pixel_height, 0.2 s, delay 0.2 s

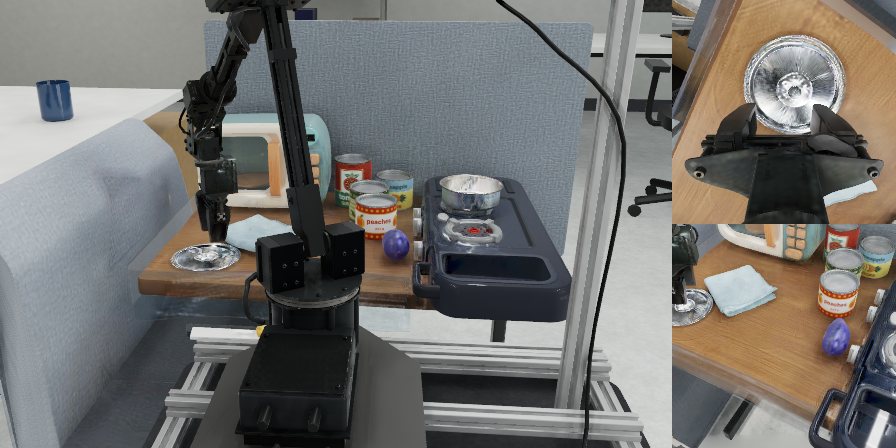R -176 347 891, 1 100 -2, -42 2 91, 45. Camera 398, 0 36 93, 100 0 0

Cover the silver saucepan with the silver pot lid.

R205232044501503501501
